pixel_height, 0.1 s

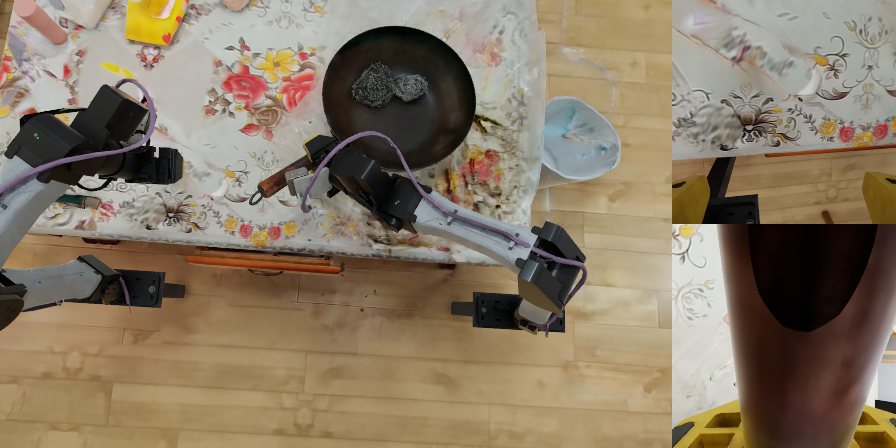R -20 841 291, -64 49 59, -15 -84 53, 24. L -308 799 242, 13 97 19, 99 -12 -7, 79. Camera 1036, 4 98 17, 100 -4 0

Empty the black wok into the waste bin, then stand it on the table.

R322129233499509510476 L152167237500500500501
